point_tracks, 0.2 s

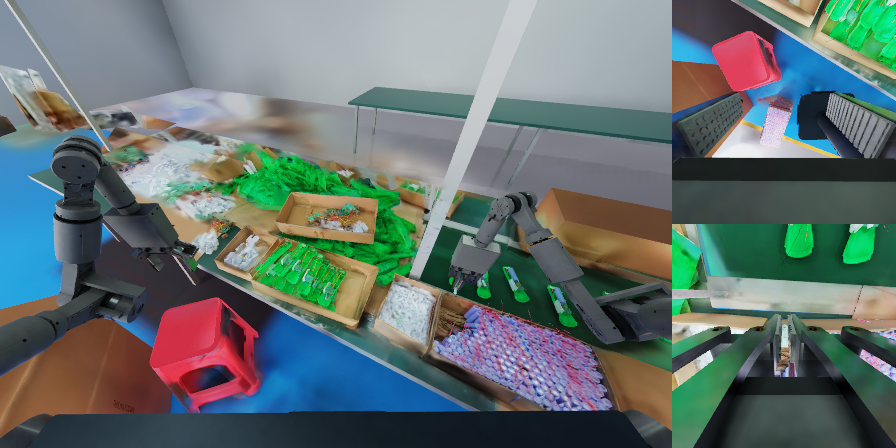R 403 201 758, 2 75 66, 91 26 -32, 7. L -416 116 598, 2 74 67, 100 0 -3, 81. Base. Camera 774, -1 -75 -66
0: (470.4, 261.4, 0.679)
1: (452.7, 283.2, 0.762)
2: (461.3, 285.9, 0.754)
10: (151.8, 236.0, 0.517)
11: (196.6, 268.2, 0.597)
12: (159.1, 268.1, 0.600)
base: (0.000, 0.000, 0.000)

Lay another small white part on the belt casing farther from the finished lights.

0: (473.6, 251.4, 0.716)
1: (457.3, 273.5, 0.798)
2: (463.5, 275.4, 0.792)
base: (0.000, 0.000, -0.001)
